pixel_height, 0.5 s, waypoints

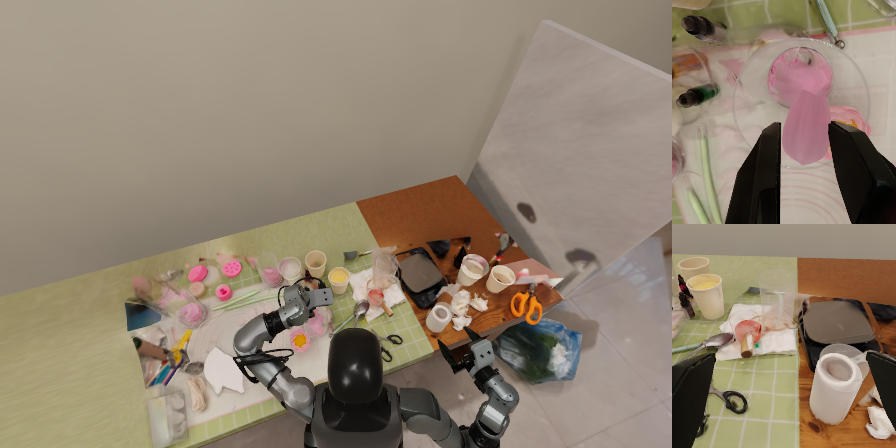R 316 849 273, -38 24 89, 92 2 39, 82. L -89 928 380, 19 97 13, 21 9 -97, 26. Camera 1085, -1 78 62, 100 1 0

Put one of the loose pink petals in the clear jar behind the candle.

L314313125491511517493
